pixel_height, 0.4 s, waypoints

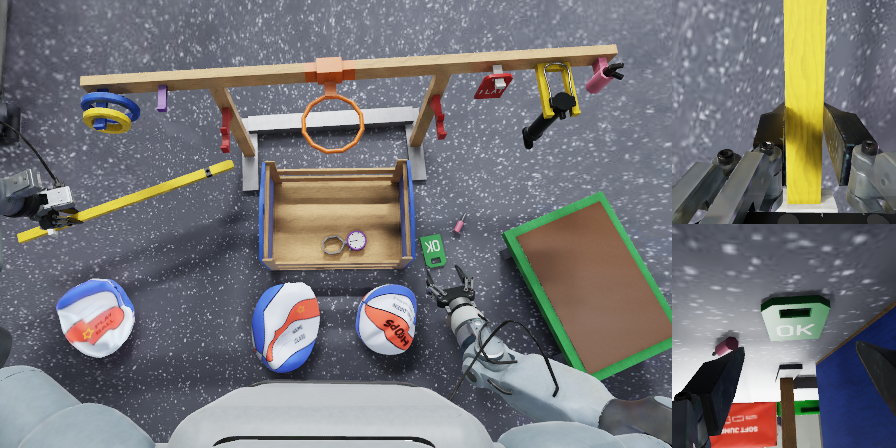R 266 1164 161, -14 64 75, -98 0 -18, 74. L -633 1064 275, 16 99 6, 35 0 -94, 22. Camera 1213, -1 97 24, 100 1 0

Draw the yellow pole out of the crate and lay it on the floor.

R442270049500500500501 L094222117500466500478
